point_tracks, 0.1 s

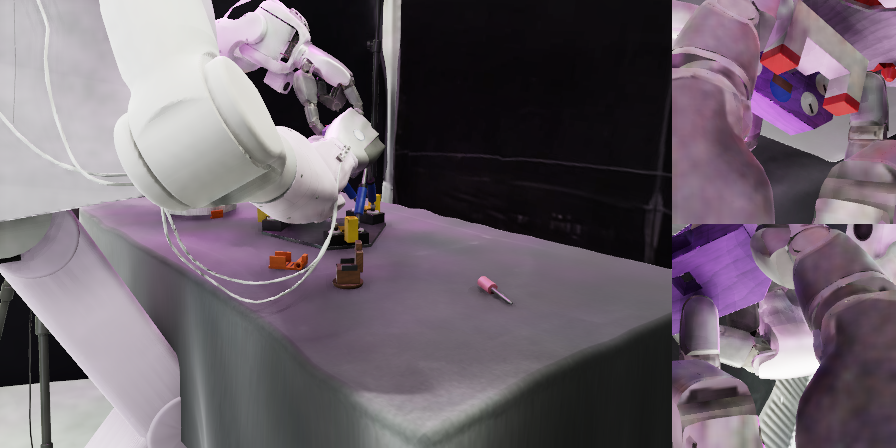R -4 -151 1022, -20 -5 98, -91 39 -17, 28, tips -50 -78 196, -47 -113 195, -27 -78 95, -8 -80 90, 11 -87 79. L -3 -166 1076, 7 100 6, 95 -8 30, 39, tips -53 71 195, -53 123 196, -30 81 94, -8 84 90, 10 90 79. Camera 267, 0 -98 -22
0: (349.3, 129.4, 0.905)
1: (346.4, 131.4, 1.026)
2: (320.8, 141.6, 1.018)
3: (-0.050, -0.078, 0.196)
4: (-0.047, -0.113, 0.195)
5: (-0.027, -0.078, 0.095)
6: (-0.008, -0.080, 0.090)
7: (0.011, -0.087, 0.079)
10: (329.9, 65.3, 1.069)
11: (349.8, 131.7, 1.085)
12: (319.1, 132.9, 1.067)
13: (-0.053, 0.071, 0.195)
14: (-0.053, 0.123, 0.196)
15: (-0.030, 0.081, 0.094)
16: (-0.008, 0.084, 0.090)
17: (0.010, 0.090, 0.079)

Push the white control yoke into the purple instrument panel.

0: (348.4, 129.3, 0.906)
1: (345.1, 131.0, 1.028)
2: (318.5, 141.9, 1.019)
3: (-0.050, -0.079, 0.196)
10: (330.1, 65.9, 1.067)
11: (340.7, 132.3, 1.071)
12: (330.1, 132.7, 1.065)
